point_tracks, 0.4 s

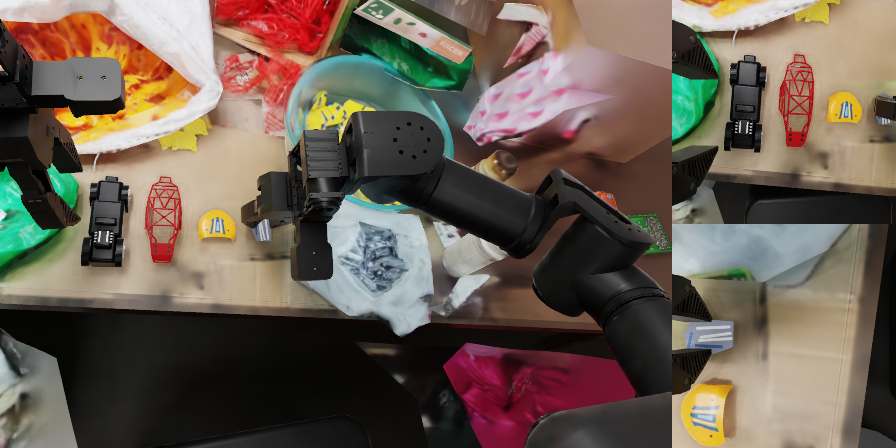R -121 -8 786, -38 21 90, -92 0 -39, 26. L -331 -38 582, -15 38 91, 16 92 -36, 64. Camera 727, 33 -41 -85
0: (283.3, 201.4, 0.678)
1: (276.7, 219.4, 0.795)
2: (249.8, 219.3, 0.777)
10: (24.2, 140.6, 0.473)
11: (66.8, 224.5, 0.567)
12: (70.0, 163.8, 0.598)

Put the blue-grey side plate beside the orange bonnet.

0: (284.5, 201.2, 0.670)
1: (282.9, 219.6, 0.790)
2: (245.4, 219.5, 0.766)
10: (24.4, 140.6, 0.473)
11: (66.8, 224.9, 0.567)
12: (70.0, 163.5, 0.598)
